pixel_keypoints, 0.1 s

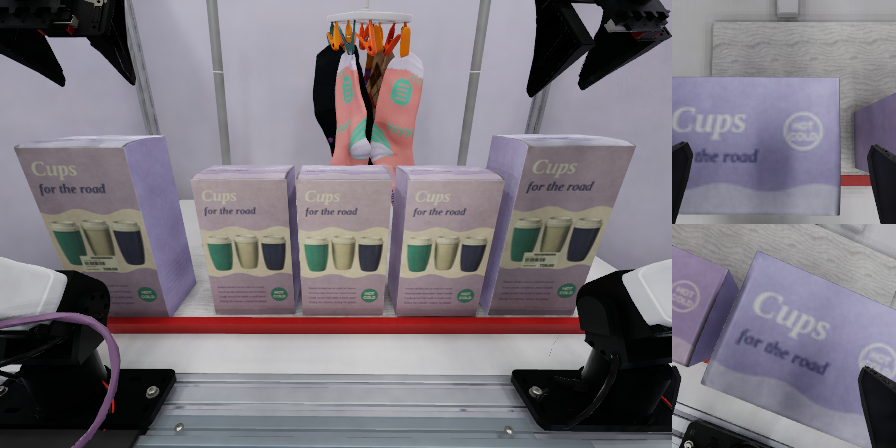R 275 -177 380, -25 31 92, 92 -21 33, 86. L -300 -187 381, 0 20 98, 100 0 0, 86. Camera 338, 0 -92 -39

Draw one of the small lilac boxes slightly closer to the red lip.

R858134480703278528779275474 L152137500
